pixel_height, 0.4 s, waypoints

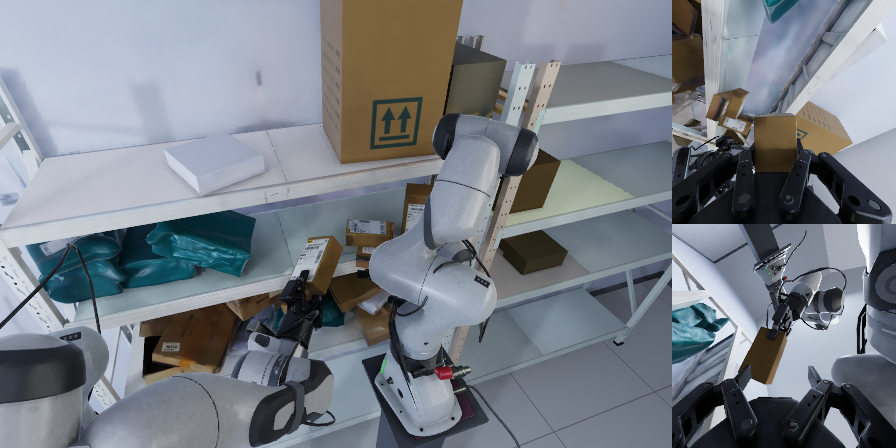R 86 711 698, -81 -42 -40, 57 -43 -70, 88. L -60 668 646, 22 -19 95, -49 -87 -6, 57. Camera 907, 0 61 80, 100 0 0

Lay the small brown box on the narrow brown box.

R374277197505506504500 L327263227500504519460
